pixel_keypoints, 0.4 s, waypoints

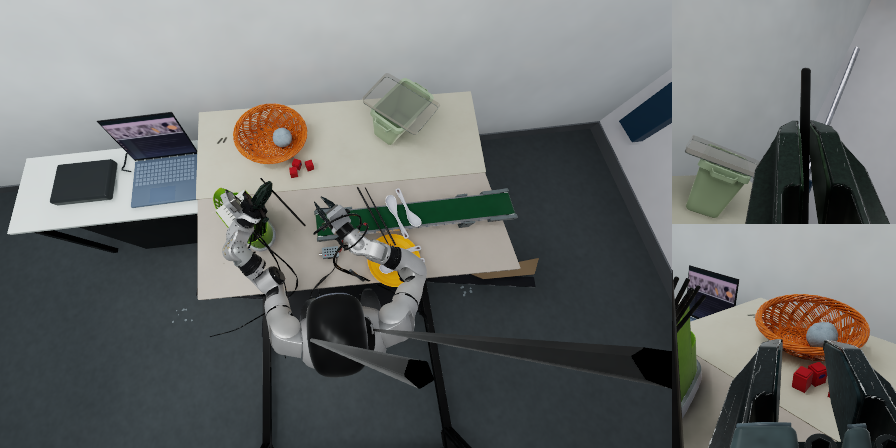R -47 -65 812, -64 -73 25, 77 -63 11, 21. L -178 -101 721, 59 -76 -28, 47 60 -64, 5. Camera 987, -1 -30 -95

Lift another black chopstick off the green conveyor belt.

R522504515493471548506458549 L397506465419453468416447460
